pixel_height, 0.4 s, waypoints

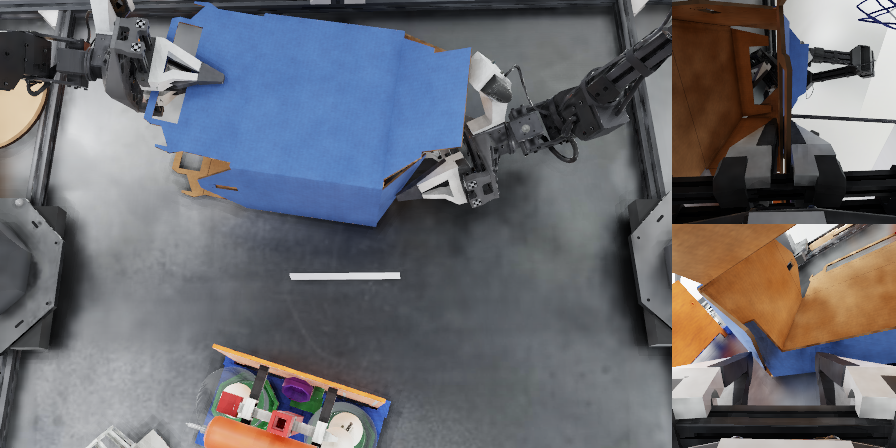R 67 735 294, -93 20 -30, -16 52 84, 51. L -165 648 394, 99 14 -7, 14 -99 -1, 2. Camera 781, -2 95 30, 100 2 0

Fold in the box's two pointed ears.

R399178047497514494499 L213079133500500500498
